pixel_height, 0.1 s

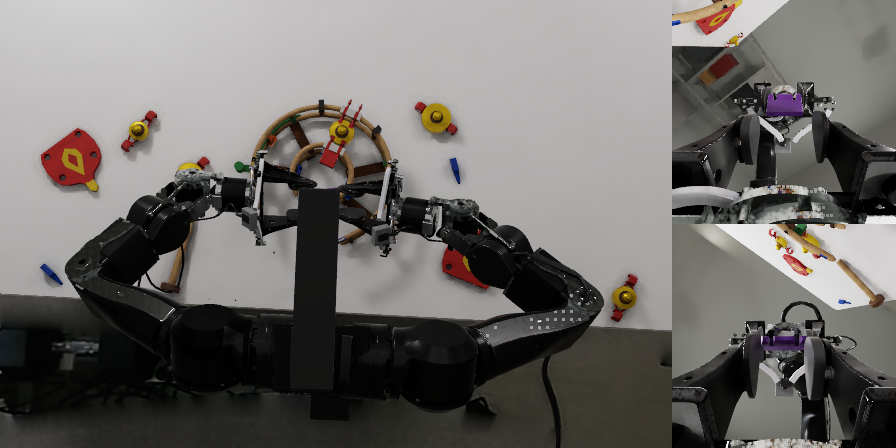R 12 1356 244, -94 26 24, -5 57 -82, 36. L -45 1351 243, 100 3 -4, 5 -58 81, 51. Camera 1560, 0 99 15, 100 0 0

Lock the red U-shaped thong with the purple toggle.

R344201204500500500464 L313202209500500499501
